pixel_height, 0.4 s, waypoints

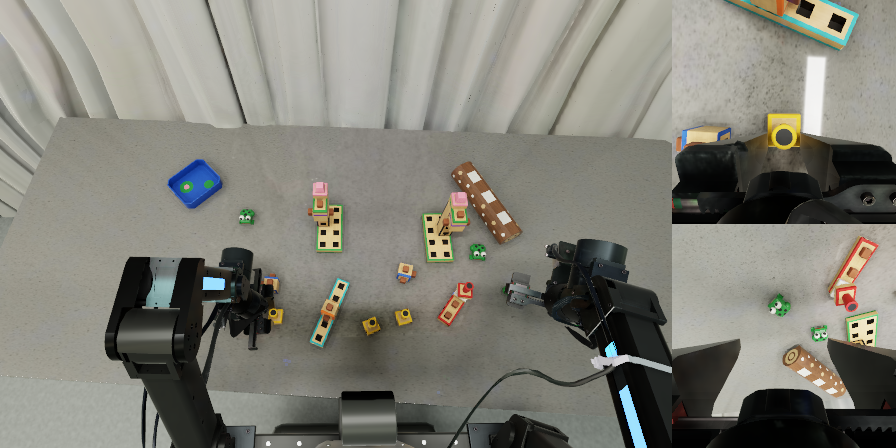R 361 743 195, 8 96 28, -95 -1 31, 79. L -167 917 210, 26 96 0, 0 0 -100, 31. Camera 936, -2 90 43, 100 2 0

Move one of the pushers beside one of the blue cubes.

R540301193500500500499 L269312043500500500469
